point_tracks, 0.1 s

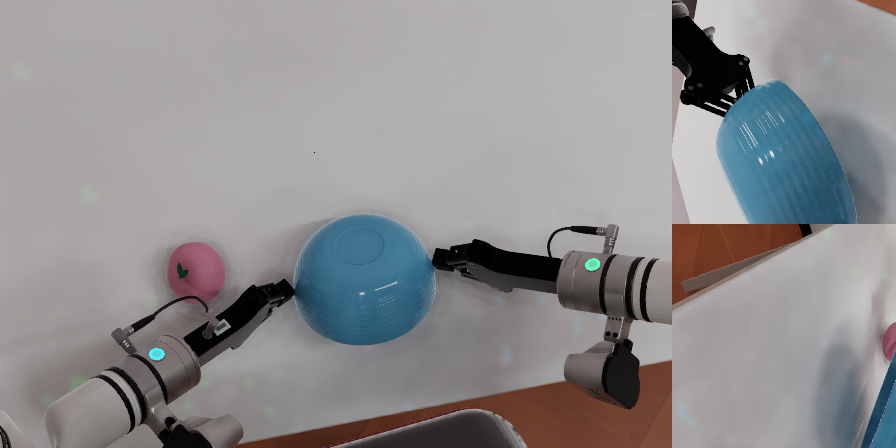R 110 36 1034, -81 -11 58, -51 -38 -77, 0. L -54 69 1023, 64 -41 65, -39 56 73, 0. Camera 1068, 0 -23 -97
0: (550.8, 275.3, 0.964)
1: (446.5, 262.9, 1.041)
2: (438.2, 255.9, 1.026)
10: (197.2, 349.3, 0.945)
11: (279.6, 296.9, 1.031)
12: (286.5, 286.9, 1.016)

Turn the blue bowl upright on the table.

0: (553.1, 266.5, 0.954)
1: (445.4, 260.3, 1.029)
2: (438.0, 250.6, 1.014)
10: (201.1, 338.9, 0.936)
11: (289.0, 291.8, 1.020)
12: (294.0, 279.4, 1.006)
